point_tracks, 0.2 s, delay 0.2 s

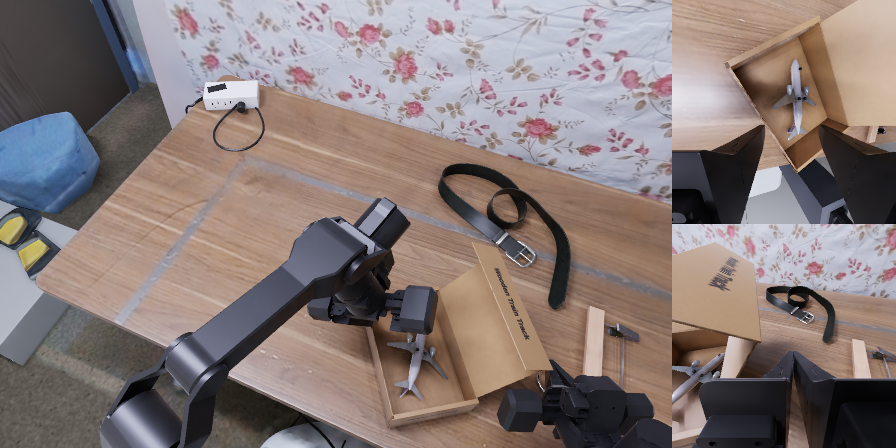R 315 211 641, 1 -55 84, 100 4 1, 0. L 76 155 680, 39 55 74, 88 1 -48, 50. Camera 783, 1 -57 -82
0: (590.5, 448.2, 0.540)
1: (544.7, 367.9, 0.640)
2: (558.3, 368.4, 0.641)
10: (357.6, 289.7, 0.592)
11: (406.5, 326.4, 0.664)
12: (364.6, 321.0, 0.697)

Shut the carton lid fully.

10: (268.5, 265.4, 0.580)
11: (324.4, 297.8, 0.665)
12: (286.8, 285.0, 0.697)
